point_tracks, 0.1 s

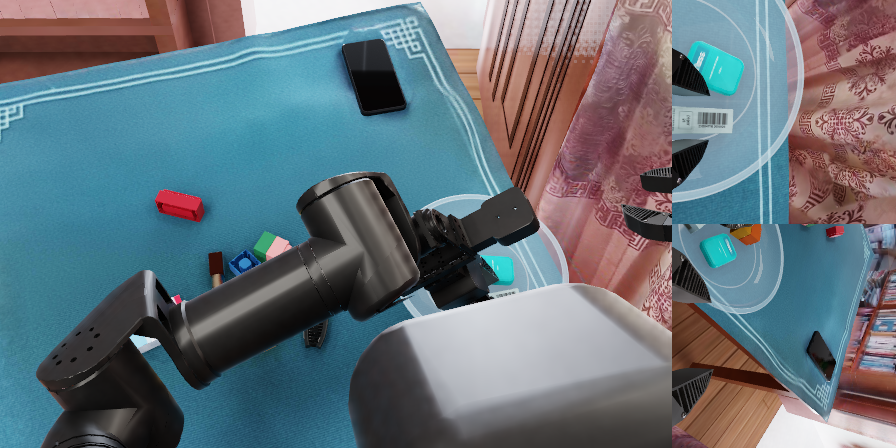R 381 -33 896, -68 -17 71, 61 -67 42, 54. L 204 93 922, 57 31 76, 24 82 -52, 37. Camera 870, 0 -53 -85
0: (740.8, 213.0, 0.810)
1: (624.8, 217.4, 0.880)
2: (649.9, 179.1, 0.911)
10: (451.7, 271.3, 0.831)
11: (500.7, 314.8, 0.908)
12: (485.0, 276.5, 0.937)

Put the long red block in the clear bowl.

0: (740.7, 213.0, 0.810)
1: (624.7, 217.5, 0.880)
2: (649.9, 179.1, 0.911)
10: (451.5, 268.1, 0.822)
11: (501.1, 312.5, 0.898)
12: (485.4, 274.1, 0.928)
